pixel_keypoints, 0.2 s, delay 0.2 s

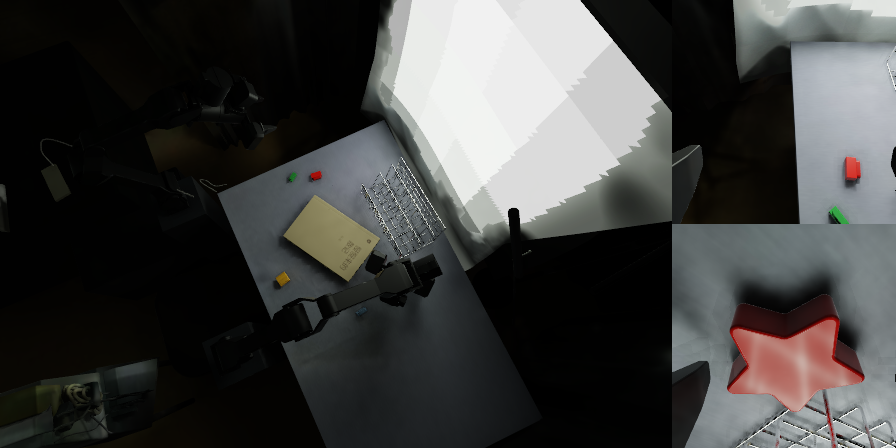R 185 131 1174, 14 -5 99, -90 -41 11, 86. L -180 -281 1026, 70 -13 70, 41 88 -24, 86. Camera 1193, -1 -27 -96

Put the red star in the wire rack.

R563578507580578507546555507 L388332500438361500423311500
